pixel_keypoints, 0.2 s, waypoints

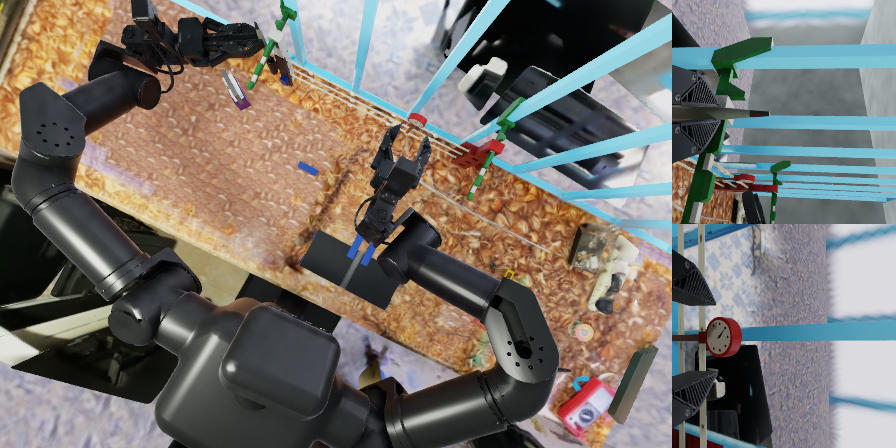R 174 -207 756, 40 -82 41, 90 44 3, 60. L -171 -401 711, 100 -6 0, 6 100 2, 12. Camera 996, 0 2 -100

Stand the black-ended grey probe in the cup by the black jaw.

R558426500560356500590379500 L367230504422233504422219504
